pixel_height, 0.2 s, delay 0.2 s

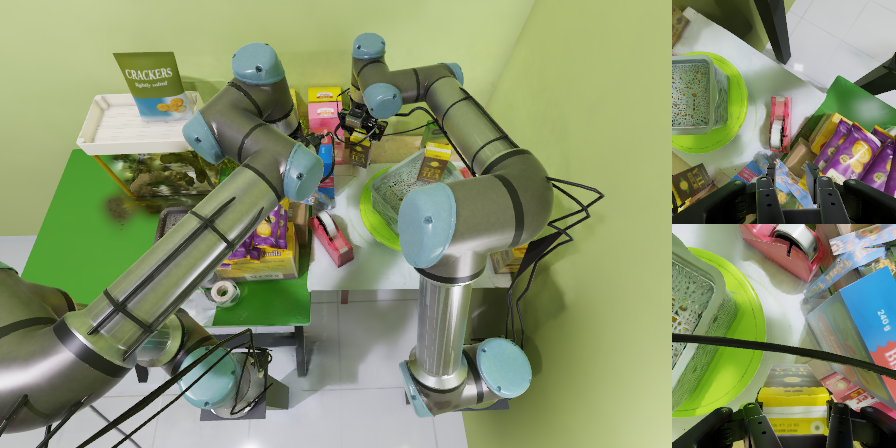R 72 819 727, 0 100 -1, -91 0 41, 56. L -87 670 494, 12 99 4, -81 12 -57, 34. Camera 1013, 0 88 48, 100 1 0

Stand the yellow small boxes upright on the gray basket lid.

R362132234501500501482 L300175343500500500501
